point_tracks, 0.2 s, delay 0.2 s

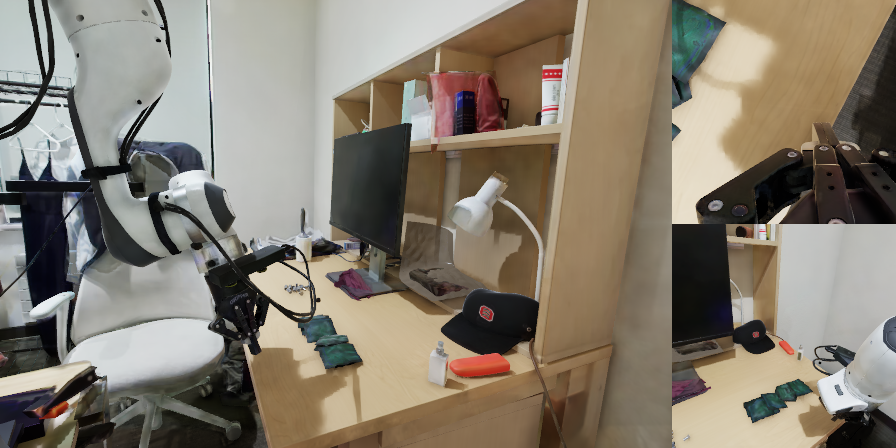R -157 238 628, 33 94 7, -65 28 -71, 0. Camera 390, 2 -99 -16
0: (232.3, 289.8, 0.620)
1: (258.7, 344.5, 0.636)
2: (250.0, 350.3, 0.621)

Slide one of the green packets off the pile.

0: (275.6, 277.4, 0.620)
1: (296.6, 333.6, 0.638)
2: (286.6, 336.2, 0.638)
